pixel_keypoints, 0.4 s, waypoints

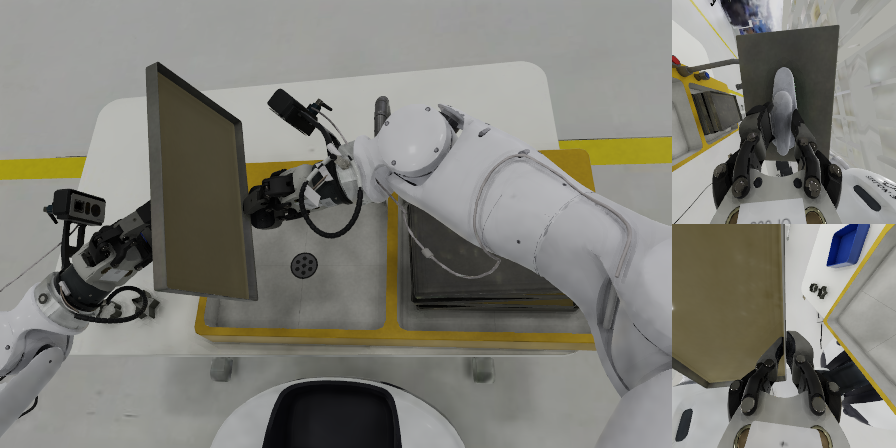R -114 -21 670, -88 23 41, 46 18 87, 3. L -212 -14 617, 74 -67 -9, -28 -19 -94, 23. Camera 867, -17 -42 -89

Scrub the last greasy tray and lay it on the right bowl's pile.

R491441500409475503417479497 L260650477325552494335556460
